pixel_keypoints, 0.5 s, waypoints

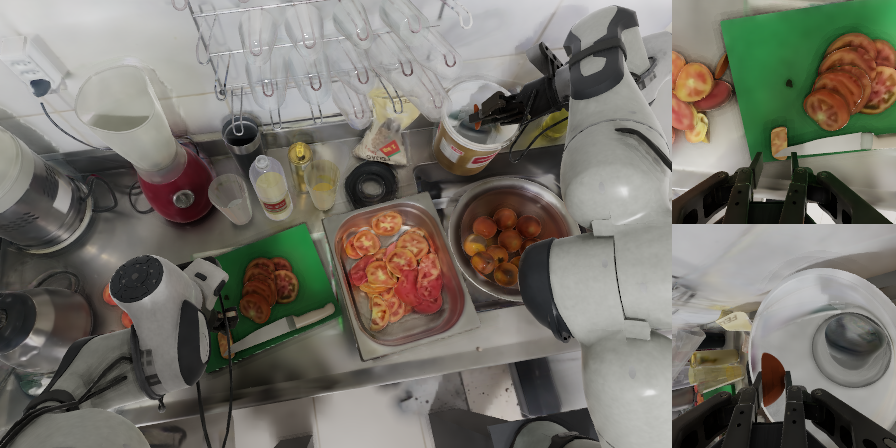R 323 -236 932, -67 15 72, 74 13 66, 26. L -248 222 841, 3 43 90, 96 -27 9, 36. Camera 1207, 0 -35 -94

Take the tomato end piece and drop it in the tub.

R696312496639337501648345496 L361641508392656506368666506
